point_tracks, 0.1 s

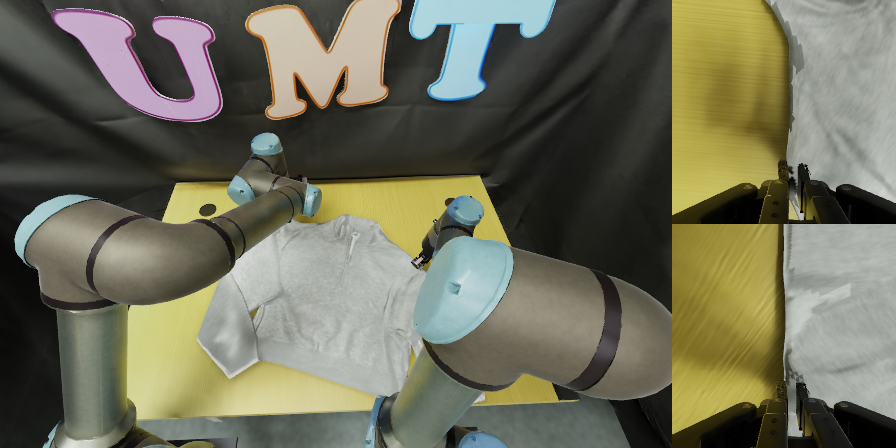R 260 122 987, -12 50 86, -77 50 -39, 9. L -161 -18 1063, 6 60 80, 11 79 -60, 9. Camera 901, 1 -61 -79
0: (434.8, 246.6, 0.884)
1: (423.1, 260.9, 0.993)
2: (416.8, 266.1, 0.981)
10: (280.3, 194.3, 0.967)
11: (287.7, 222.0, 1.054)
12: (287.5, 215.2, 1.072)

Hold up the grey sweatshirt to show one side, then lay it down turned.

0: (437.3, 248.3, 0.871)
1: (422.9, 262.2, 0.980)
2: (418.5, 265.9, 0.972)
10: (278.1, 193.3, 0.949)
11: (286.3, 220.3, 1.039)
12: (286.3, 215.5, 1.051)
